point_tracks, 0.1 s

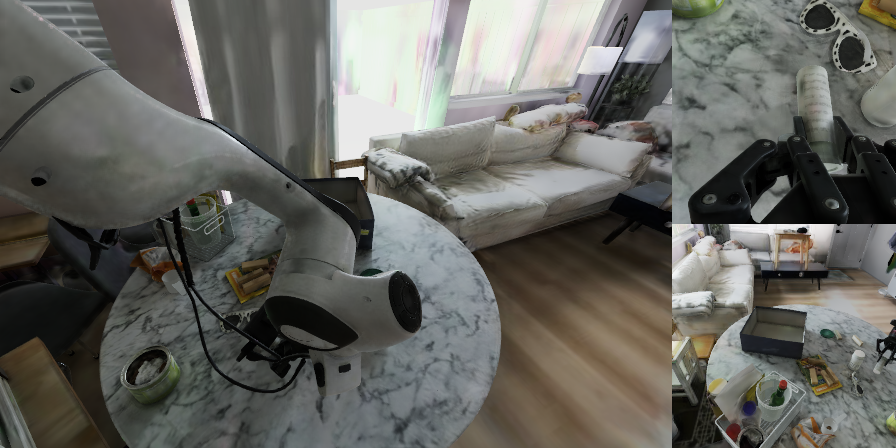R -114 242 550, -57 45 69, 44 -54 72, 29. Camera 582, 0 -82 -57
0: (309.4, 334.8, 0.468)
1: (271.8, 355.8, 0.533)
2: (286.1, 334.9, 0.568)

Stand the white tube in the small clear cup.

0: (271.0, 307.3, 0.474)
1: (250.8, 333.8, 0.548)
2: (257.2, 325.8, 0.563)
